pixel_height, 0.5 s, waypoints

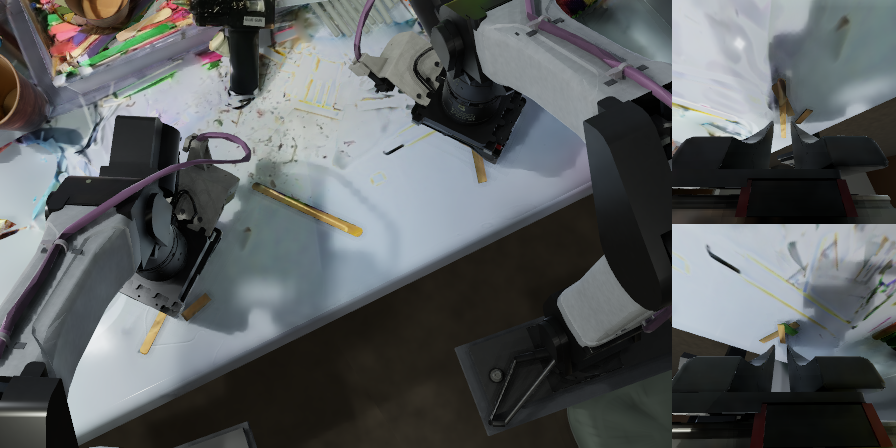R 137 829 295, 1 100 -2, 48 1 88, 18. L -221 841 129, 0 100 0, 90 0 -43, 27. Camera 853, -4 97 24, 100 4 0

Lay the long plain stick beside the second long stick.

R490147024500500500499 L166301011499500500483
